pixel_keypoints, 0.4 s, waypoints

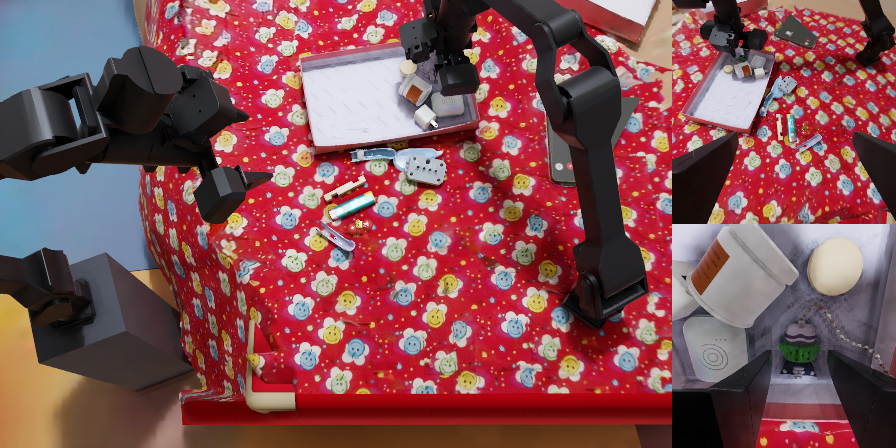R 190 -272 1049, 2 35 94, -12 -93 35, 41. L -104 -95 732, 71 -3 70, 38 86 -35, 86. Camera 934, -2 -35 -94

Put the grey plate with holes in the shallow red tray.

R625207433612299443610247443 L327375499431441498401332500
